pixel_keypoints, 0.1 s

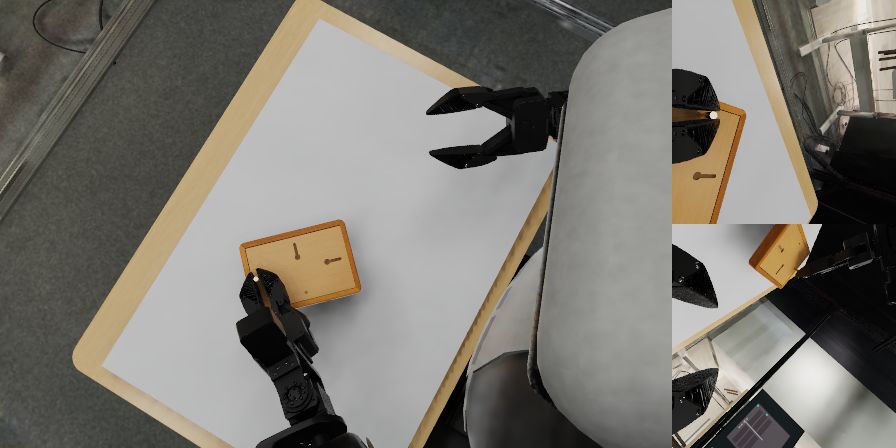R 142 -135 887, -99 12 8, -15 -84 -52, 60. L -122 81 918, -36 -61 71, 87 -48 3, 6. Camera 1025, 0 -19 -98

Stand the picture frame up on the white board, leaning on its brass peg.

R679364515602422511599354501 L446656478433563480421571481
